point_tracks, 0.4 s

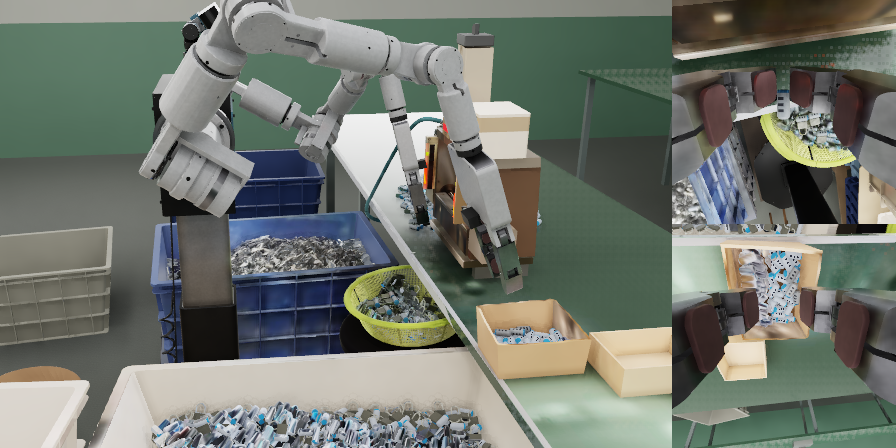R 331 106 1436, 33 83 44, -15 -42 90, 53. L 238 -6 2015, 25 95 19, -7 21 -98, 17. Camera 769, 0 -94 -34
0: (491.5, 227.4, 1.383)
1: (512.9, 288.1, 1.403)
2: (499.4, 269.8, 1.469)
10: (413.2, 179.5, 1.992)
11: (423.5, 223.2, 1.997)
12: (422.9, 220.4, 2.033)

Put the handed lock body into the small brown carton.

0: (472.5, 238.8, 1.496)
1: (484.9, 291.1, 1.544)
2: (469.2, 270.3, 1.599)
